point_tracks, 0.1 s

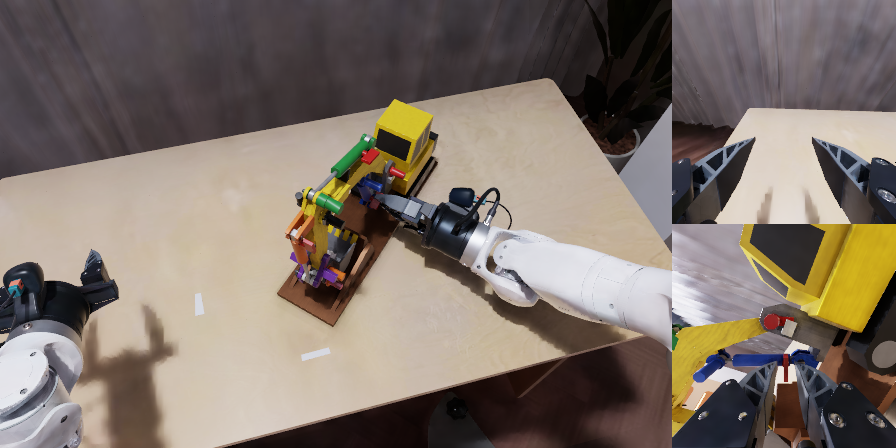R 79 -33 883, -85 -44 28, 17 26 95, 21. L -361 57 697, -28 -49 82, 95 -26 17, 68. Camera 819, 0 -54 -84
0: (447.0, 235.8, 0.849)
1: (381.3, 200.7, 0.863)
2: (383.4, 208.0, 0.902)
10: (51.8, 325.4, 0.598)
11: (100.6, 257.9, 0.704)
12: (32.2, 276.0, 0.689)

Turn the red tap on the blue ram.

0: (447.0, 235.8, 0.849)
1: (381.8, 202.7, 0.873)
2: (382.9, 206.2, 0.892)
10: (51.7, 325.6, 0.598)
11: (100.9, 258.0, 0.704)
12: (31.9, 276.3, 0.689)
